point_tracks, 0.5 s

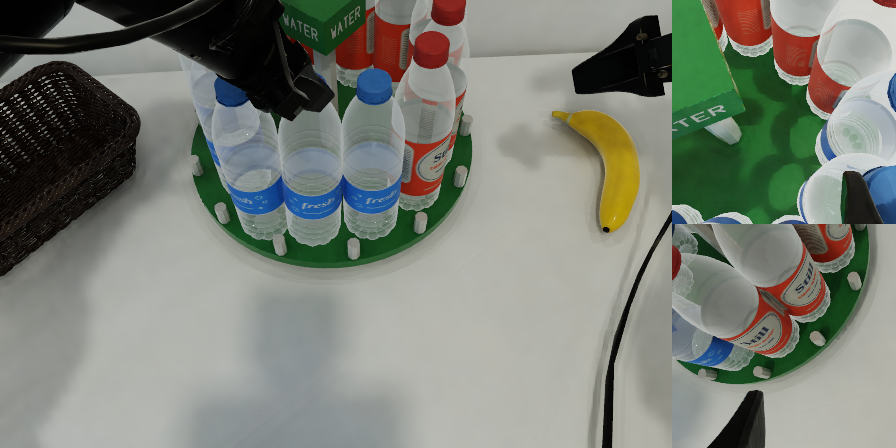R 244 -129 468, -50 4 87, 84 -21 49, 100. L -24 -119 467, 56 18 81, 49 72 -50, 30. Camera 587, -4 -54 -84
0: (800.9, 19.3, 0.364)
1: (582.2, 76.7, 0.438)
2: (665.8, 66.2, 0.498)
10: (198.7, 12.5, 0.370)
11: (321.2, 100.2, 0.455)
12: (294.0, 65.0, 0.479)

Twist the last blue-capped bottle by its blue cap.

0: (800.6, 19.2, 0.364)
1: (581.9, 76.6, 0.438)
2: (665.5, 66.1, 0.498)
10: (182.1, -24.6, 0.363)
11: (316.1, 77.0, 0.436)
12: (306.3, 44.3, 0.456)
